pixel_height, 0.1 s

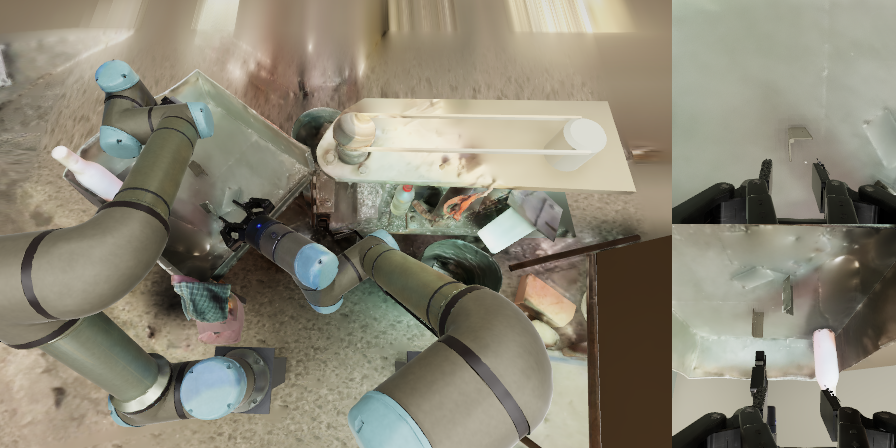R -258 736 306, -73 43 54, -60 0 -80, 46. L -468 857 539, 1 100 1, 80 0 -60, 35. Camera 1461, -1 94 35, 100 1 0

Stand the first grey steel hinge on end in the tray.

done
